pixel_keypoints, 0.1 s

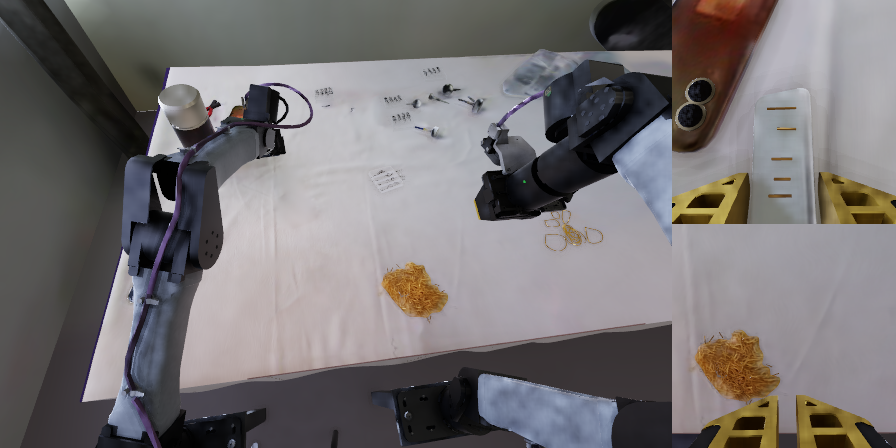R 252 -22 466, -9 28 95, 99 -8 12, 5. L -194 -212 749, -22 -21 95, 97 -16 18, 31. Camera 584, 6 -51 -86

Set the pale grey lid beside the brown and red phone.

R708433500645481501657479499 L425374500437377499420379501
